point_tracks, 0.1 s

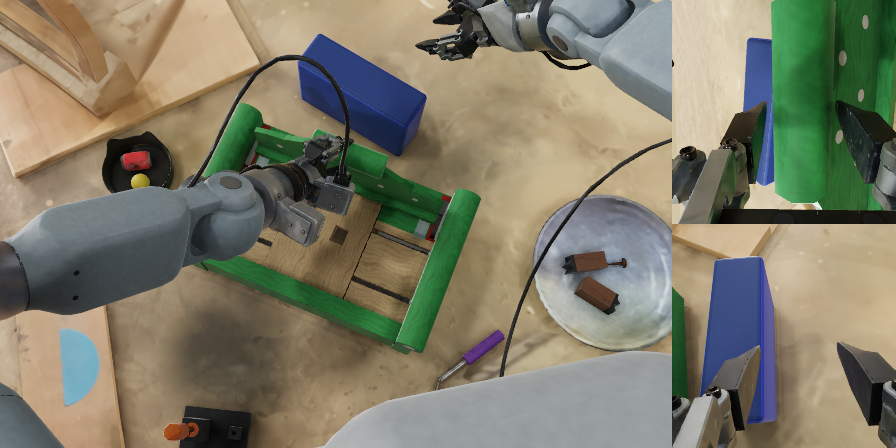R 148 -302 1093, -56 -15 81, 55 -80 23, 52. L 14 -106 1055, 50 -33 80, -28 81 51, 45. Camera 1221, 0 -27 -96
0: (485.3, 27.3, 0.995)
1: (417.4, 50.3, 1.085)
2: (441.3, 16.8, 1.101)
10: (302.6, 176.6, 0.959)
11: (338.9, 173.1, 1.072)
12: (351.0, 136.0, 1.039)

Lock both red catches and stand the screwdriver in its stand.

0: (485.3, 27.1, 0.995)
1: (417.5, 50.1, 1.084)
2: (441.3, 16.8, 1.101)
10: (296.0, 184.8, 0.938)
11: (333.7, 180.7, 1.051)
12: (345.9, 142.5, 1.018)
